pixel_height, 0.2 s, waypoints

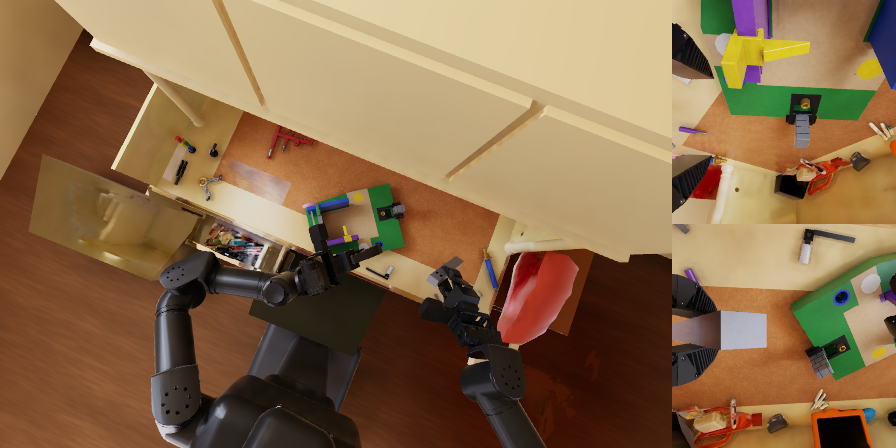R 321 969 -31, -5 80 60, 31 -56 76, 22. L 116 1008 38, 75 59 30, 57 -81 16, 70. Camera 1126, 0 99 12, 100 0 0

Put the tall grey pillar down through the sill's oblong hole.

R440275163500507509478 L374249117498496499501
